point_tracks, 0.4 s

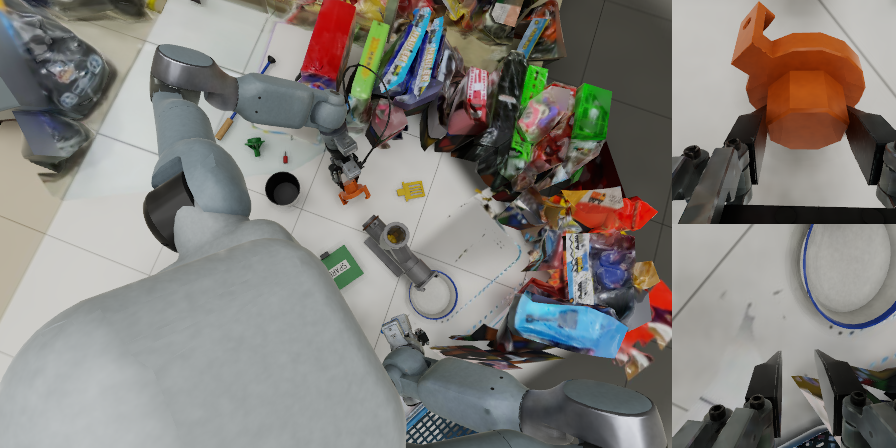R 228 316 1014, 29 2 96, 85 -46 -25, 23. L 44 -124 1122, 22 56 80, -84 52 -13, 46. Camera 1191, 0 -16 -99
0: (410.5, 344.9, 0.899)
1: (407.2, 334.7, 1.019)
2: (420.5, 329.2, 1.009)
10: (342.1, 159.5, 1.026)
11: (341.1, 191.0, 1.118)
12: (358.2, 180.7, 1.126)

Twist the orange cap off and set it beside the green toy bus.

0: (410.5, 344.8, 0.899)
1: (407.0, 334.7, 1.019)
2: (420.5, 329.1, 1.009)
10: (346.5, 159.0, 1.016)
11: (347.0, 179.9, 1.127)
12: (352.7, 177.3, 1.128)
